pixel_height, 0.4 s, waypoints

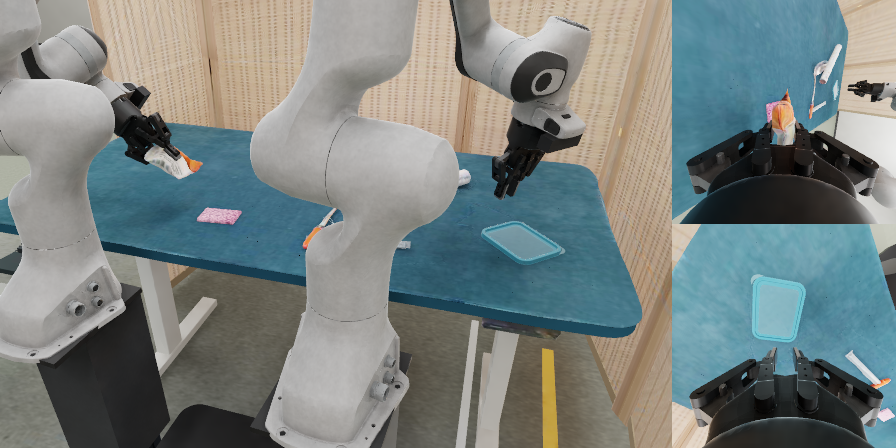R 346 464 956, -14 98 11, -83 -5 -56, 26. L -373 446 1077, 72 66 -19, 64 -75 -18, 30. Camera 576, 0 50 87, 100 0 0

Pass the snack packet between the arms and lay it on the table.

R540205077487514488501 L148174085498504497500
